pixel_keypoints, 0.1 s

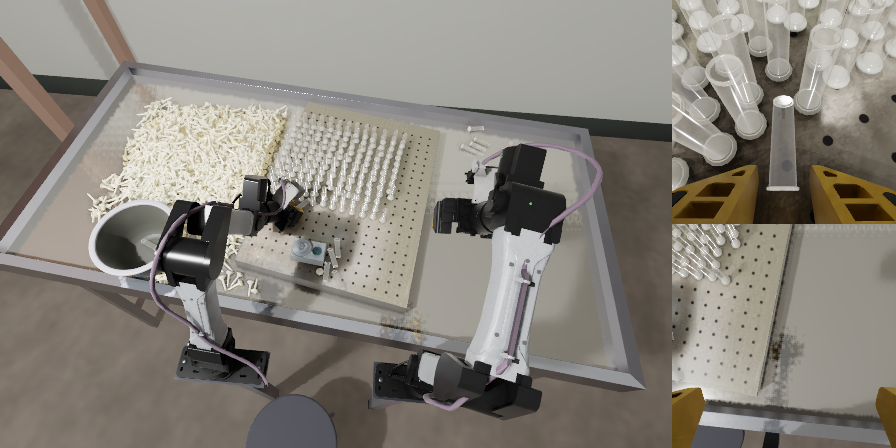R 263 -5 708, 2 5 100, 100 7 -2, 94. L -119 -47 1043, 55 -14 82, 69 63 -35, 26. Camera 958, 2 -49 -87

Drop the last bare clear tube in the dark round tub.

R657490500 L431483502466486500454468503
